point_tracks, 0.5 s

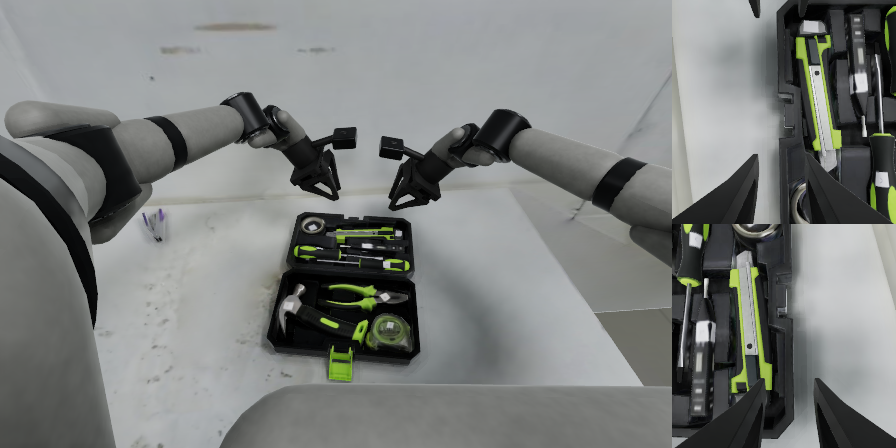R 121 -48 687, -57 55 61, 10 -69 71, 31. L -4 -68 685, 57 63 53, -12 70 -70, 29. Base. Camera 543, -1 -70 -71
0: (438.2, 162.5, 0.613)
1: (394.6, 209.0, 0.669)
2: (394.0, 193.2, 0.705)
10: (297.6, 147.4, 0.621)
11: (332.8, 198.8, 0.667)
12: (335.7, 183.9, 0.702)
base: (0.000, 0.000, 0.000)

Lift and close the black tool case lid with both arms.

0: (438.1, 159.5, 0.611)
1: (394.3, 206.4, 0.666)
2: (393.7, 190.2, 0.703)
10: (297.3, 152.4, 0.629)
11: (332.2, 203.2, 0.674)
12: (335.0, 187.9, 0.710)
